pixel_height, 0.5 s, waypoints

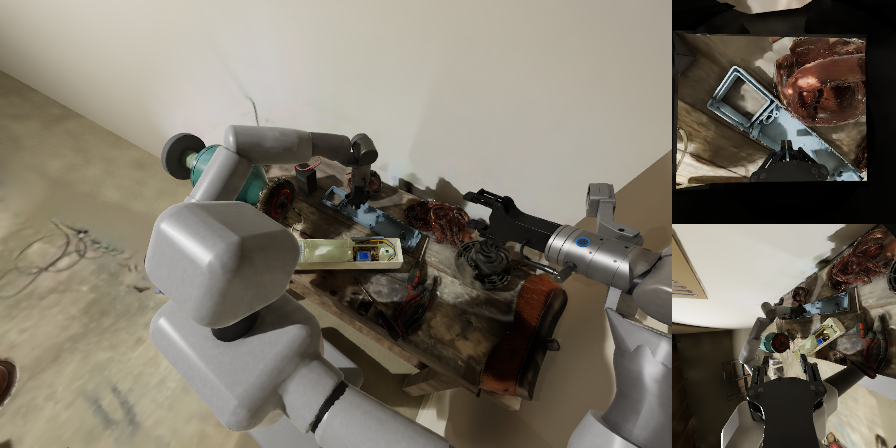R 252 393 304, -46 47 76, 38 87 -31, 58. L 74 755 604, 0 100 0, 98 0 21, 3. Camera 791, 0 82 57, 100 0 0

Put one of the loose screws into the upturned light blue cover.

R473211398500500500501 L357210019500500500512
